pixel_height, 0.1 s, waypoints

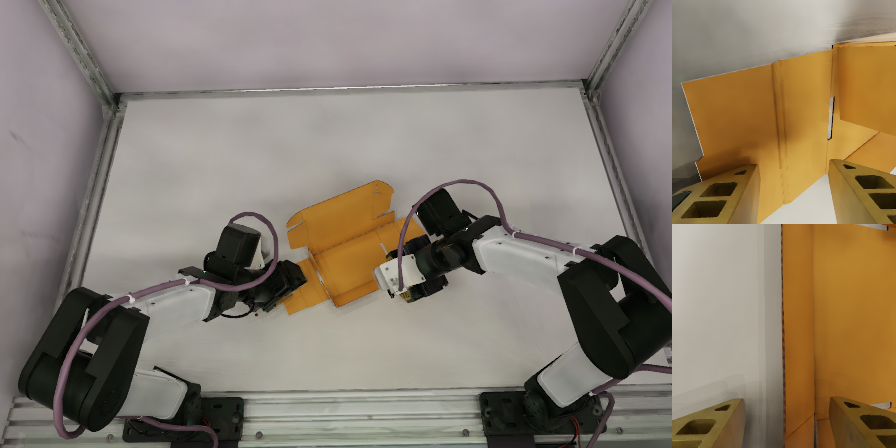R 93 905 382, -51 86 5, -40 -29 87, 42. L -105 919 373, 58 77 28, 70 -64 31, 33. Camera 943, -2 87 48, 100 3 0

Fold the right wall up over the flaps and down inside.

R395271031503502498495 L293291018498499502501
